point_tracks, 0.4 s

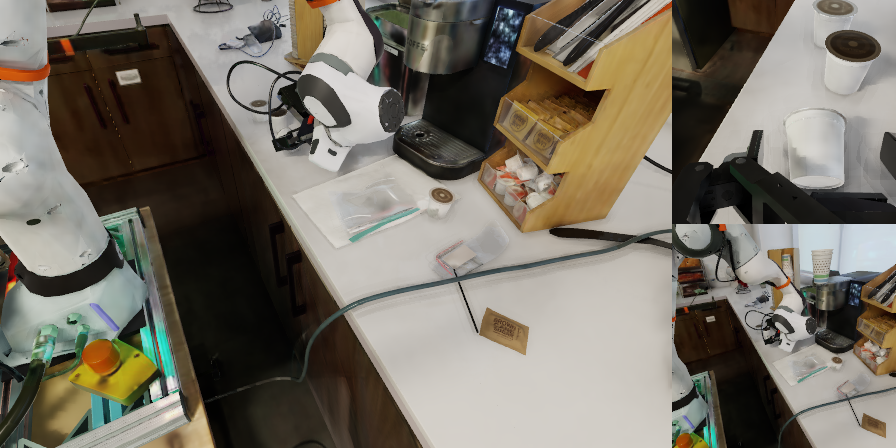R -109 -204 901, -59 -7 81, 74 -45 50, 83. Camera 483, 0 -74 -67
0: (317.7, 131.0, 0.804)
1: (271.8, 145.0, 0.876)
2: (306.8, 130.2, 0.927)

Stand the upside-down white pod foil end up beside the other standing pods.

0: (317.0, 131.5, 0.805)
1: (271.1, 145.4, 0.876)
2: (306.1, 130.7, 0.927)
